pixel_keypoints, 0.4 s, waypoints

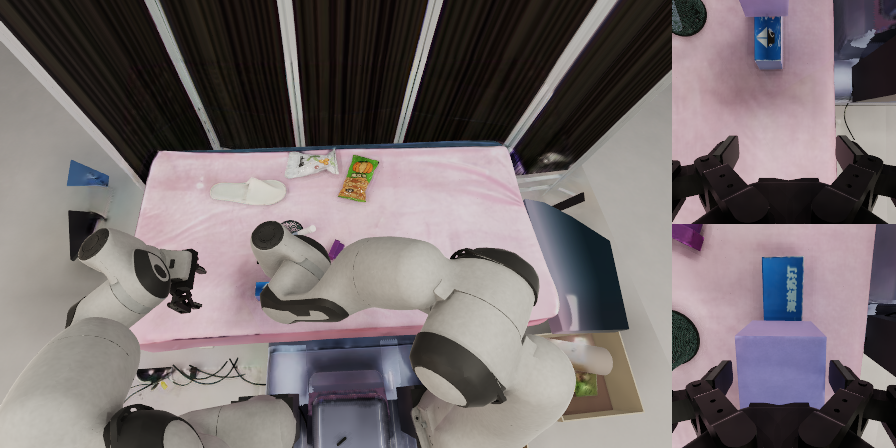R -142 167 1003, 0 44 90, 4 90 -44, 85. L -364 173 921, 26 42 87, 4 90 -44, 85. Camera 1087, 0 -44 -90

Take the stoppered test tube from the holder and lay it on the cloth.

R443523464454532461450569472 L335577500363627498368566502
